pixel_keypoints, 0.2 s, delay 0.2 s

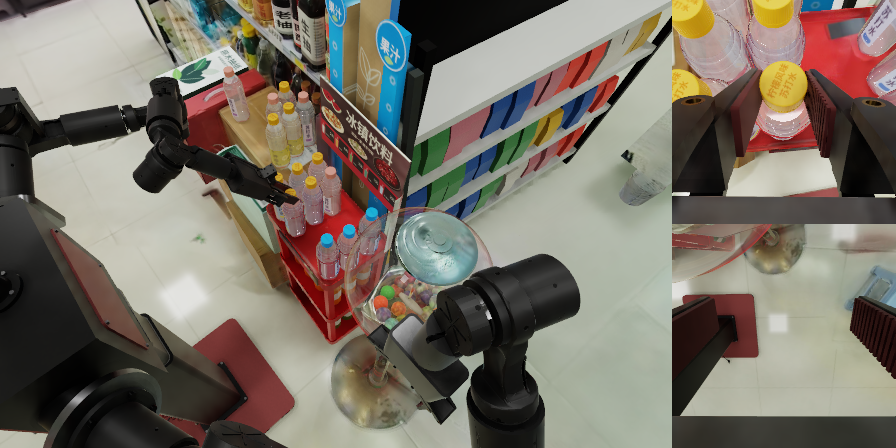R 109 257 643, 0 49 87, 64 67 -38, 86. L -123 -77 1031, 49 17 85, 51 74 -44, 30. Camera 1038, -1 -51 -86

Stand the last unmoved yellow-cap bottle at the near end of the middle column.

L425439500461471495449443504
